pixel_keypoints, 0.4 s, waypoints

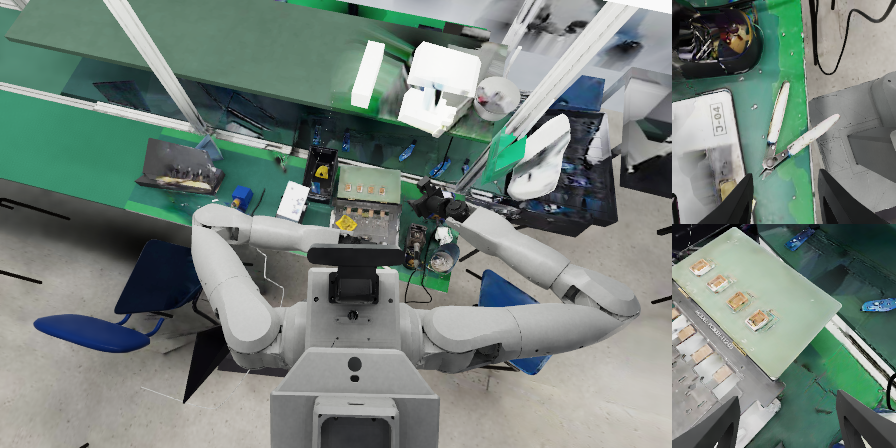R 289 -98 1273, -45 -32 83, 77 -61 18, 60. L 149 141 1330, 52 35 78, -30 93 -22, 39. Camera 1436, -1 -30 -95

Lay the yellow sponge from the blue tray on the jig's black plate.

R602474500572469501586451499 L527545531540566530543548528
